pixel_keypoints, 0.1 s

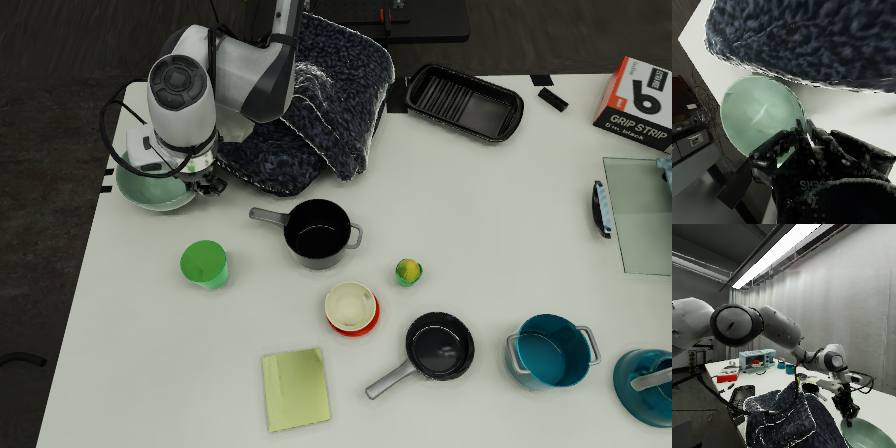R -269 -67 889, -23 31 92, 85 53 3, 15. Camera 821, -1 -45 -89

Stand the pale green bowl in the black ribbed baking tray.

R356406500355443500365452499
